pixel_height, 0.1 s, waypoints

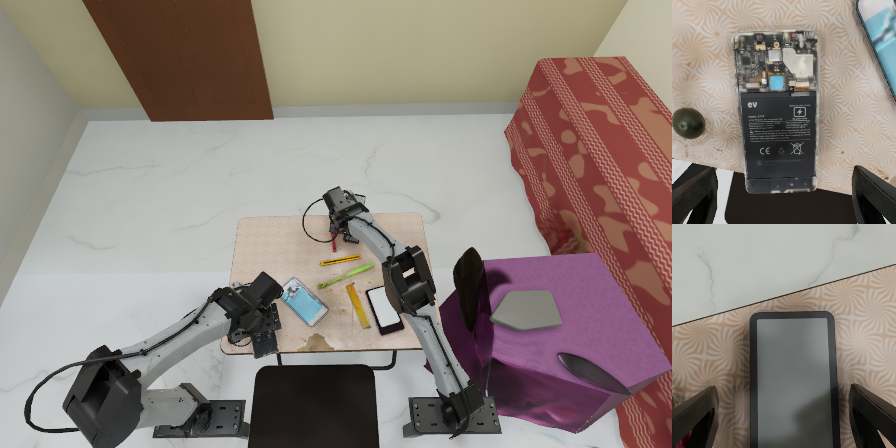R 39 961 630, 12 86 49, 97 0 -24, 78. L -215 905 284, -3 98 18, 96 -2 28, 78. Camera 983, -1 83 55, 100 1 0

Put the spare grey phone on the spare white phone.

R353228012499500501501 L258327080498499502501
